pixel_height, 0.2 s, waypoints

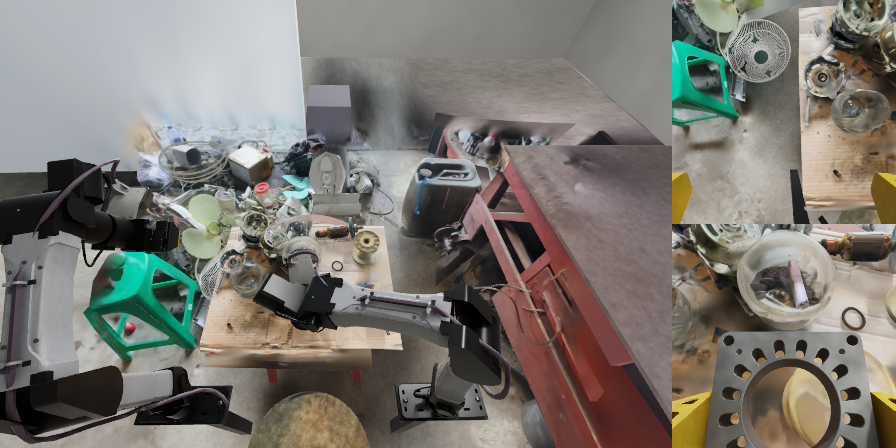R -72 660 345, -10 69 71, 98 -7 21, 73. L -404 518 377, 1 88 48, 100 0 -1, 94. Camera 829, 1 78 63, 100 -1 0

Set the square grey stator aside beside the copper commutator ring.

R284285179510511509460 L148239312
